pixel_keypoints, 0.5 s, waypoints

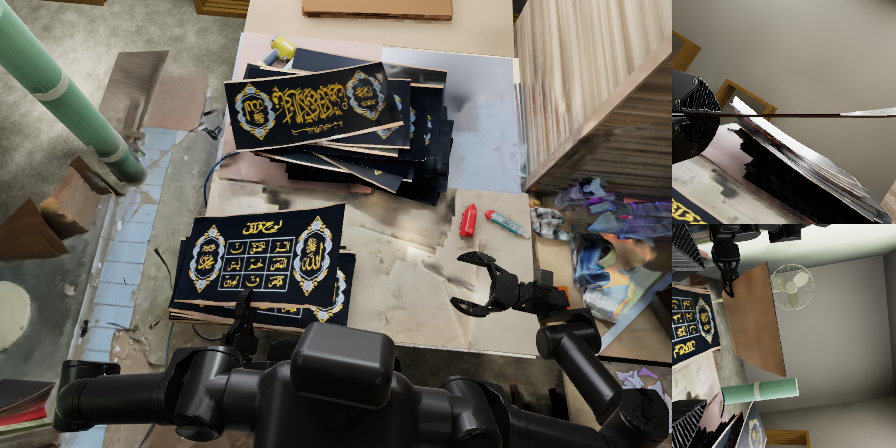R 281 129 1066, -96 -26 7, 27 -86 44, 105. L -231 186 1155, 13 -94 32, 50 34 80, 2. Camera 1384, 2 -32 -95

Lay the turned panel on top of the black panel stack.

R662598500 L410725591418660586417659591
